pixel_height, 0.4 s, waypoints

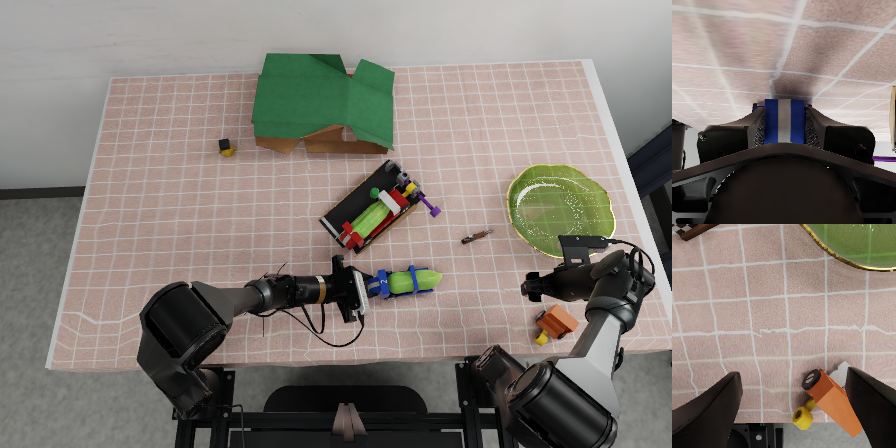R 408 812 180, -4 99 12, 100 4 2, 77. L 56 884 201, 79 59 15, -19 0 98, 32. Camera 915, -2 93 37, 100 2 0

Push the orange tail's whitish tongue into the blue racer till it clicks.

R570310111498562497501 L369287031500500500468
